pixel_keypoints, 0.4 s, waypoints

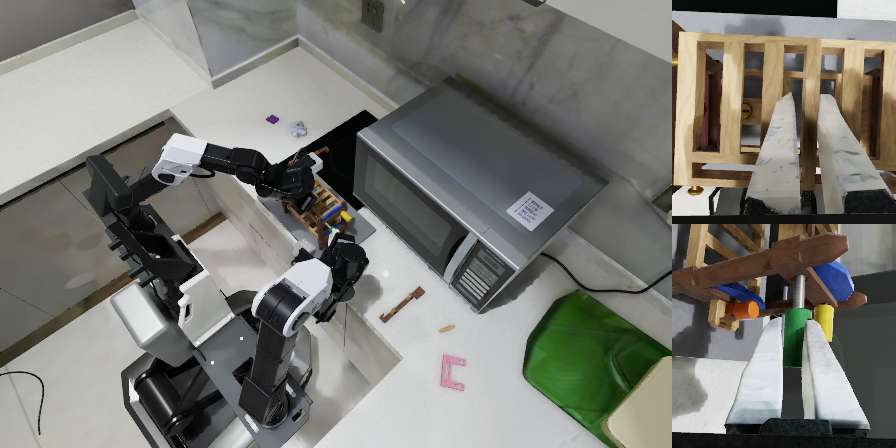R -4 25 986, -9 -63 77, 37 -74 -57, 16. L -63 -77 1043, 49 5 87, 65 64 -41, 15. Camera 989, 0 -53 -85

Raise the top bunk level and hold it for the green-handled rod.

R503566501497519497500511506 L447448491478461494471451491
